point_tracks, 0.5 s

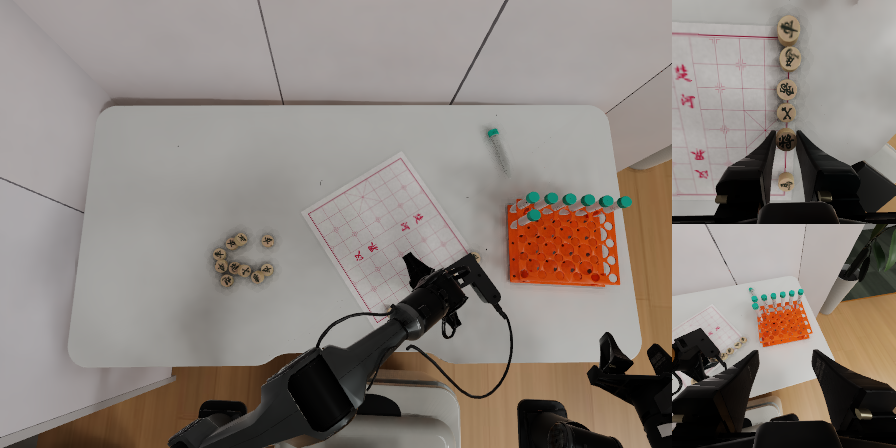R 442 185 642, 16 -56 81, 97 23 -3, 67. L 193 135 893, 14 12 98, 55 82 -18, 25. Camera 938, 0 -22 -98
0: (669.6, 423.1, 0.544)
1: (603.0, 340.7, 0.643)
2: (661.0, 354.9, 0.640)
10: (434.0, 290.5, 0.775)
11: (435.3, 297.9, 0.889)
12: (422.6, 279.8, 0.897)

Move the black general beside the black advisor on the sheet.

0: (669.5, 423.1, 0.544)
1: (602.7, 340.6, 0.643)
2: (661.1, 354.9, 0.640)
10: (433.2, 291.2, 0.780)
11: (431.5, 293.4, 0.896)
12: (425.9, 285.3, 0.900)
